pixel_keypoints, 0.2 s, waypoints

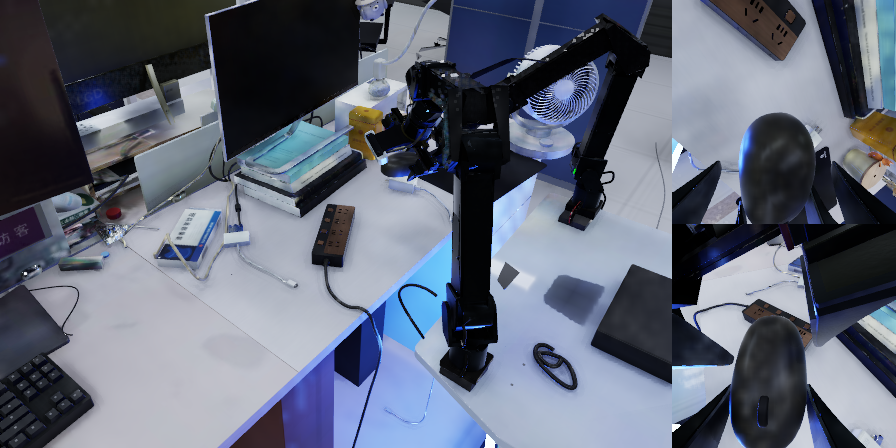R 176 -141 1188, -79 61 -3, -44 -53 73, 59. L 144 -136 1164, -21 54 82, -40 -81 43, 87. Camera 742, 1 -80 -59

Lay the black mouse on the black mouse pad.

R619358500583412513574401488 L580350493551379495574438491
